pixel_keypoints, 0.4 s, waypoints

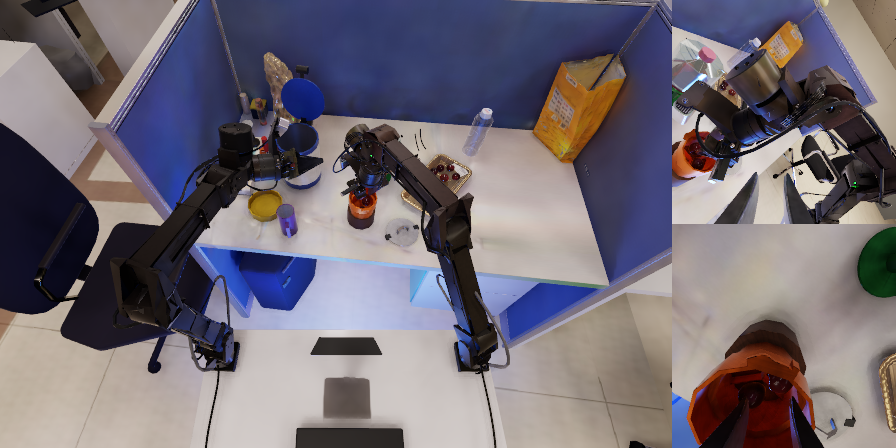R 82 -83 989, -6 41 91, 86 -45 26, 29. L -43 -139 789, 93 -16 33, 34 4 -94, 20. Camera 916, -1 -52 -85

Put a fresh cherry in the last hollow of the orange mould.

R541400456528443461540434460 L429417499485407496479410504
